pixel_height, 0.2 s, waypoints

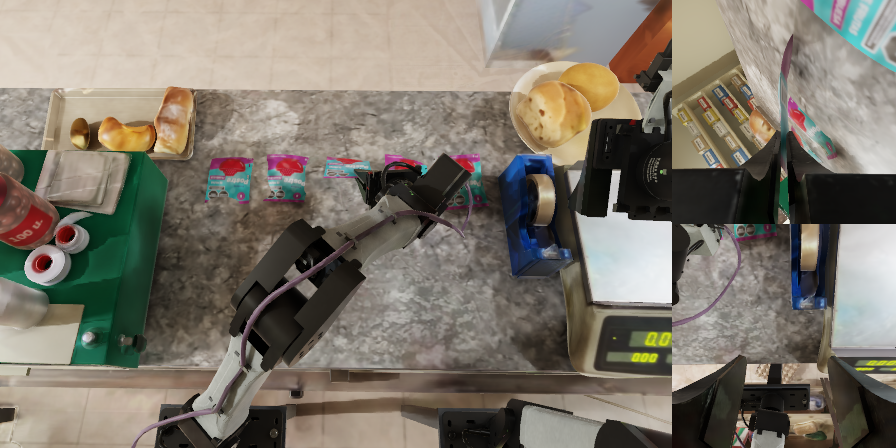R 319 474 216, 0 87 49, 100 2 -4, 66. L 46 733 388, -26 61 75, -5 76 -64, 4. Camera 800, 0 93 36, 100 1 0

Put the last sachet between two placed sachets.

R605199326500500500499 L363176057503498497496
